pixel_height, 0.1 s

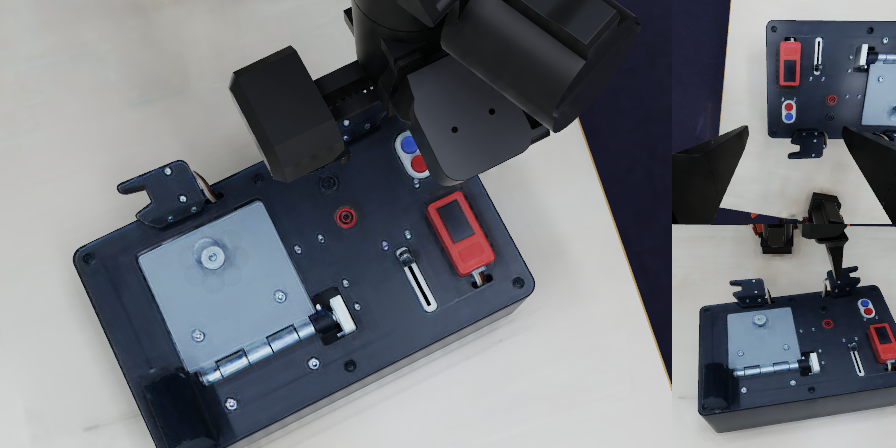R 43 614 203, 6 99 -13, -89 0 -45, 86. Camera 764, 0 98 22, 100 0 0

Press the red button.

done
